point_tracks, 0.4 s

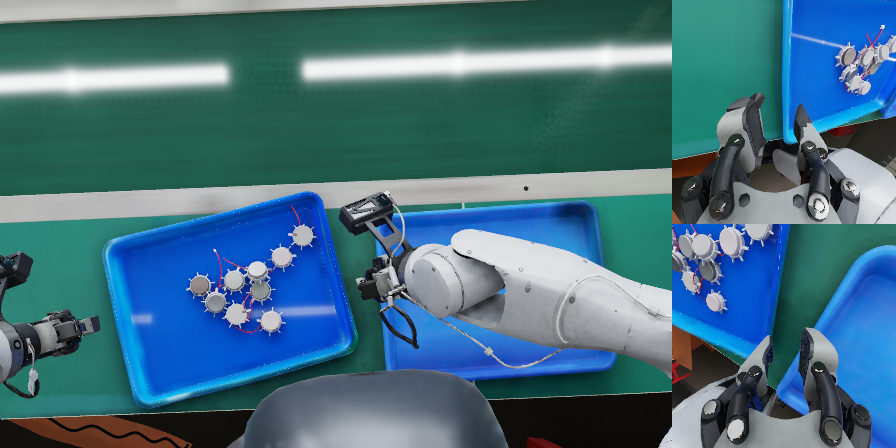R 50 82 1229, -42 9 90, 84 -35 42, 27. L -359 146 1201, 39 -8 92, 86 -31 -40, 28. Camera 1294, 0 -18 -98
0: (411.7, 278.4, 1.121)
1: (356.6, 287.0, 1.219)
2: (383.4, 274.7, 1.239)
10: (21.2, 344.8, 1.091)
11: (96.1, 322.5, 1.192)
12: (70.8, 331.3, 1.211)

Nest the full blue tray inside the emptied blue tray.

0: (396.0, 265.1, 1.131)
1: (339.2, 275.6, 1.225)
2: (367.1, 267.5, 1.248)
10: (36.9, 344.4, 1.106)
11: (109.8, 322.1, 1.206)
12: (85.2, 330.9, 1.225)
